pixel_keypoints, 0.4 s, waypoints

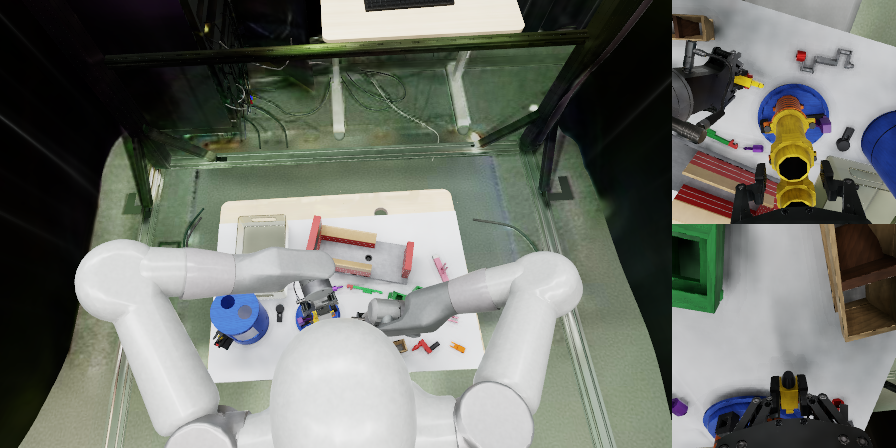R 59 314 1170, -24 42 88, -2 90 -43, 16. L -40 216 1036, 3 45 89, -94 33 -13, 52. Camera 1229, -2 -43 -90

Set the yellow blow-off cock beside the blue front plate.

R533650511520658507520668513 L481605500472632500497619500
